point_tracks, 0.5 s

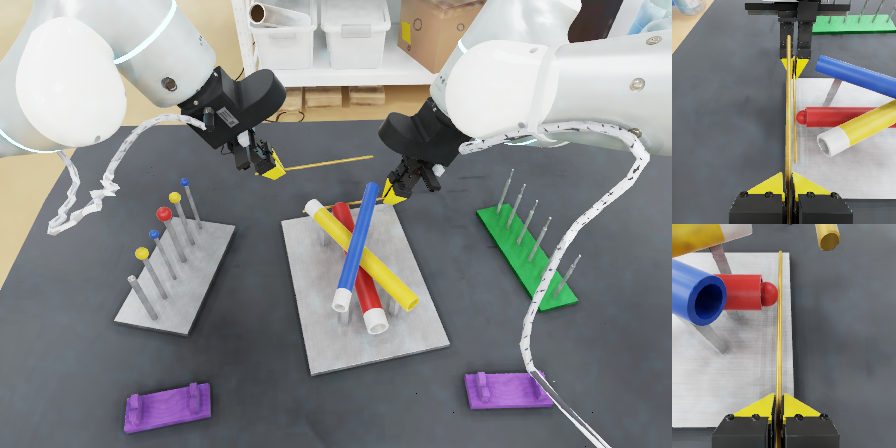R 92 -45 780, -45 66 60, -21 -73 65, 3. L -92 -79 698, 47 50 73, 21 74 -64, 4. Camera 592, -1 -66 -75
0: (433.7, 141.6, 0.708)
1: (393.9, 202.0, 0.773)
2: (389.9, 192.1, 0.788)
10: (221.7, 116.4, 0.611)
11: (275.0, 175.7, 0.691)
12: (273.0, 165.1, 0.706)

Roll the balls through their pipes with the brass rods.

0: (433.7, 141.8, 0.708)
1: (393.7, 201.4, 0.774)
2: (390.2, 193.0, 0.787)
10: (229.8, 141.9, 0.650)
11: (279.2, 194.3, 0.732)
12: (277.5, 185.5, 0.744)
